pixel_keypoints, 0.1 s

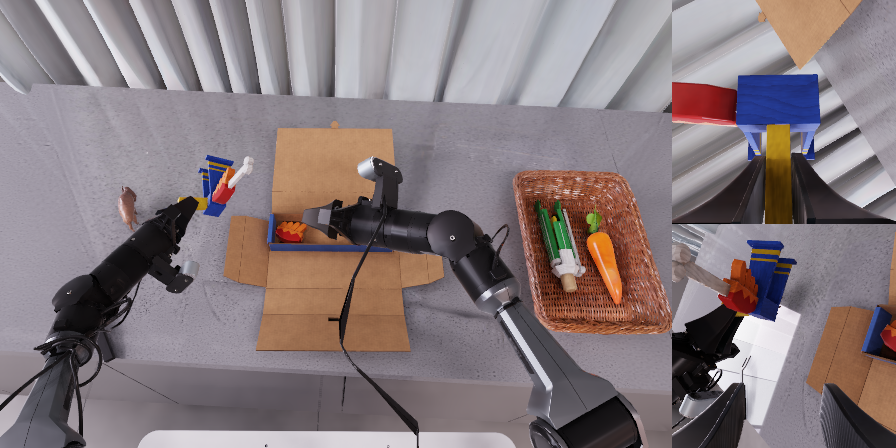R -27 -9 720, -82 -11 56, 55 12 83, 39. L -246 -30 789, 45 -65 62, -49 39 78, 12. Camera 854, 0 -49 -87

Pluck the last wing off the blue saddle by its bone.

R544497479462477474486488482 L303541491351468480355462491
